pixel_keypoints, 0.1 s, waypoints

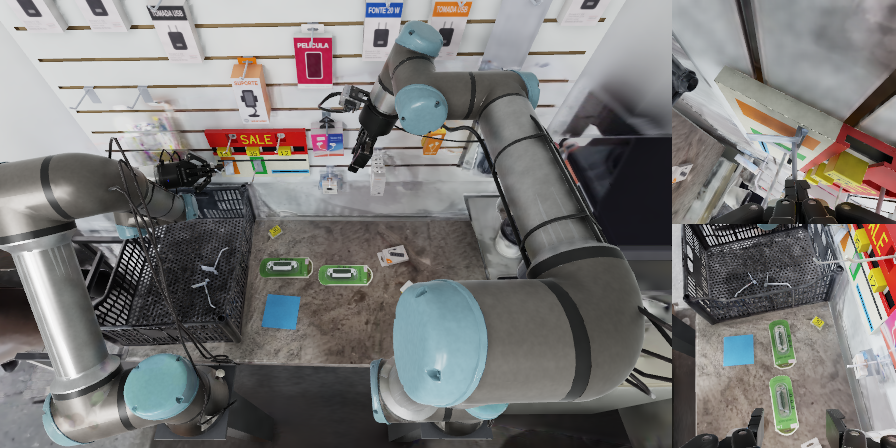R 45 -151 853, -32 52 79, 17 -79 59, 52. L -351 -168 1094, 93 -20 30, -3 -87 -49, 3. Camera 1162, 0 -55 -83

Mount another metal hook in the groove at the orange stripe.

R539348500517421499521390500 L345433509385418506387424504
